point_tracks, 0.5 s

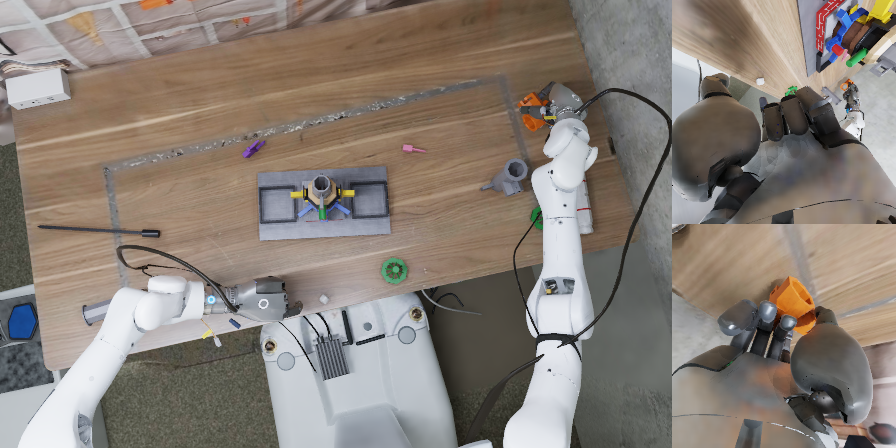R 475 -285 1382, -28 2 96, -80 55 -24, 44, tips -53 -132 240, -52 -191 240, -11 -127 172, 11 -127 167, 23 -134 139. L -122 178 1274, 15 -13 98, 96 -23 -18, 54, tips -79 133 220, -78 200 222, -32 148 127, -13 151 125, 2 166 111. Camera 1384, 0 -16 -99
0: (565.4, 94.3, 1.266)
1: (541.8, 99.6, 1.389)
2: (522.9, 112.7, 1.374)
3: (-0.053, -0.132, 0.240)
4: (-0.052, -0.191, 0.240)
5: (-0.011, -0.127, 0.172)
6: (0.011, -0.127, 0.167)
7: (0.023, -0.134, 0.139)
10: (266.8, 319.6, 1.157)
11: (297.1, 300.3, 1.267)
12: (266.0, 307.2, 1.281)
13: (-0.079, 0.133, 0.220)
14: (-0.078, 0.200, 0.222)
15: (-0.032, 0.148, 0.127)
16: (-0.013, 0.151, 0.125)
17: (0.002, 0.166, 0.111)

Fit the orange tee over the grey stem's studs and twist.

0: (566.8, 94.4, 1.265)
1: (536.8, 104.0, 1.383)
2: (530.8, 108.1, 1.378)
10: (266.8, 319.6, 1.157)
11: (297.5, 300.2, 1.267)
12: (265.6, 307.2, 1.281)
